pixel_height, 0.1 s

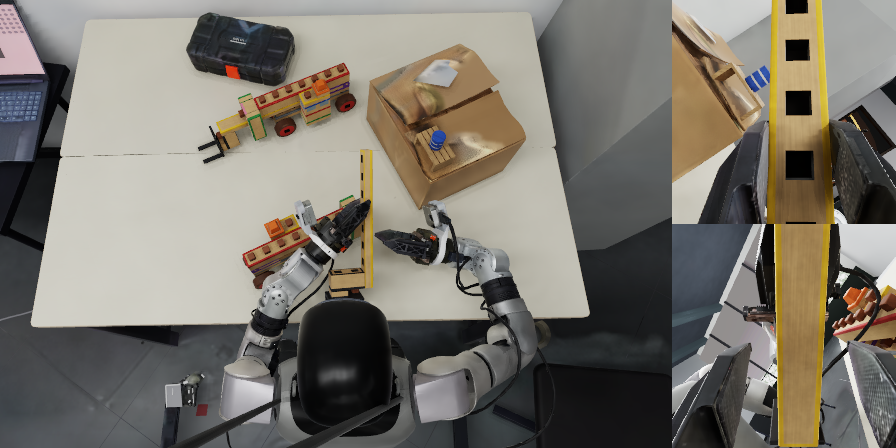R 82 851 256, -95 -29 10, -20 83 52, 55. L 40 810 312, 68 -26 69, 20 -83 -51, 31. Camera 1034, -1 95 32, 100 1 0

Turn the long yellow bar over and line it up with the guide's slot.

R382239183500500500501 L363204224500500500469
